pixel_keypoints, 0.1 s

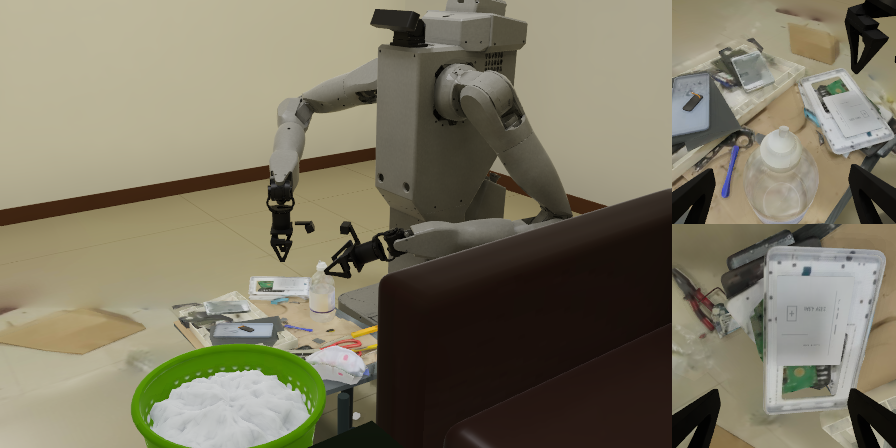R -171 94 2184, 1 94 34, 2 34 -94, 84. L -12 118 1977, -87 32 36, 25 -34 91, 89. Camera 967, 0 -94 -34

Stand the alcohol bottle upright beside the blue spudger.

R446491500448536498446552502 L534534497503544499493568495
